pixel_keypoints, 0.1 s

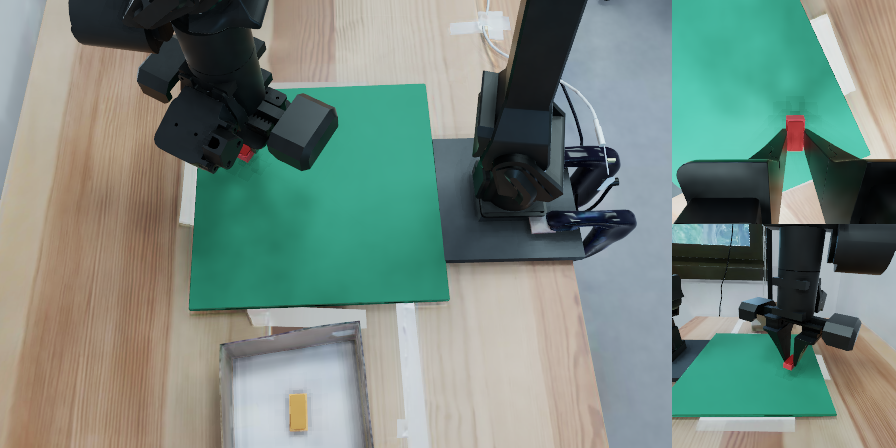R -88 -86 629, 4 40 92, -87 -44 23, 12. Camera 574, -1 -40 -92

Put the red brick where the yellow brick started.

R352278473390395480374383476
